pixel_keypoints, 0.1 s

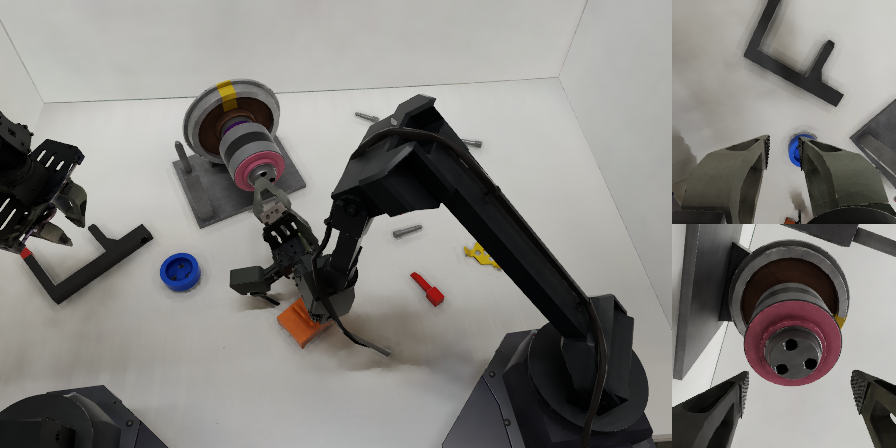R -101 -43 761, -44 -75 50, -26 -42 -87, 68. L -360 10 654, -1 50 87, 29 -83 48, 24. Camera 715, -1 -56 -83

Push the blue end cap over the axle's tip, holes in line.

R468547500 L223448541272506531259541533
